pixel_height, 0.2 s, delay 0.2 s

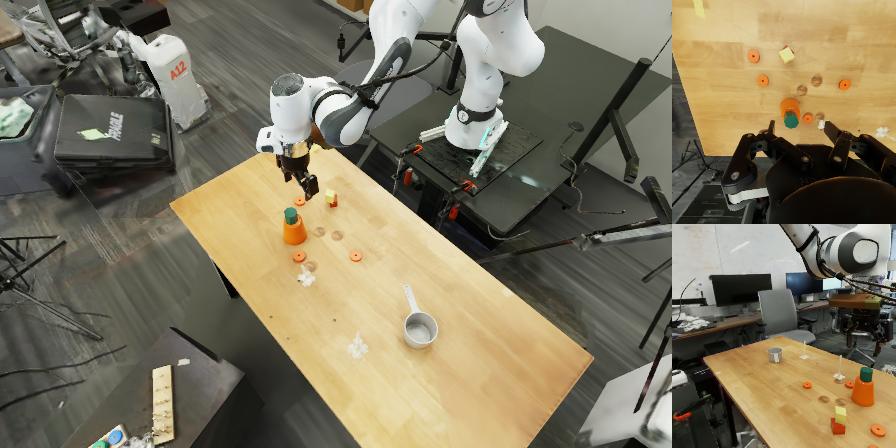R -102 841 720, 0 100 1, 67 1 -74, 88. Camera 1042, 0 81 58, 100 0 0

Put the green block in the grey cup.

R293198181499499500500
